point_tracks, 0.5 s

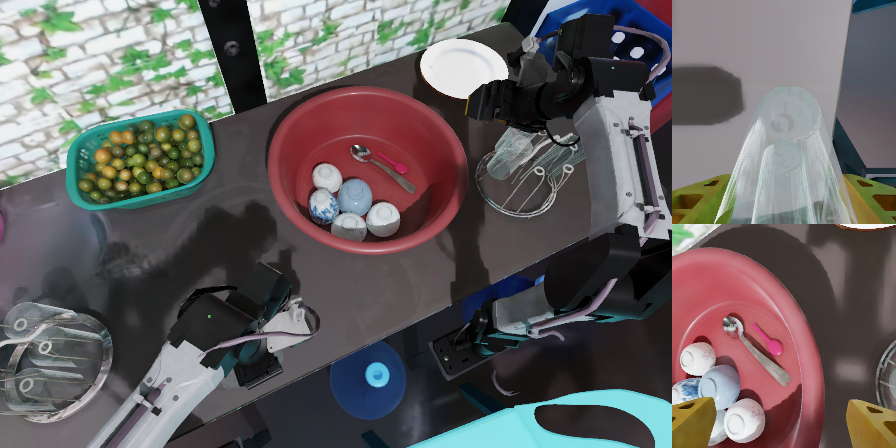R 286 -209 689, -32 -15 94, 94 10 33, 67. L -132 221 640, 1 42 91, 44 81 -39, 52. Camera 808, 0 -41 -91
0: (542.8, 102.3, 0.576)
1: (469.9, 107.8, 0.674)
2: (507.0, 117.1, 0.703)
10: (243.3, 341.8, 0.531)
11: (267.7, 370.9, 0.626)
12: (252.7, 331.7, 0.654)

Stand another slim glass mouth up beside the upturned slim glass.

0: (576.7, 74.0, 0.632)
1: (519.6, 110.3, 0.751)
2: (559.9, 100.1, 0.752)
10: (242.3, 348.6, 0.549)
11: (262.5, 374.2, 0.646)
12: (250.0, 338.5, 0.671)
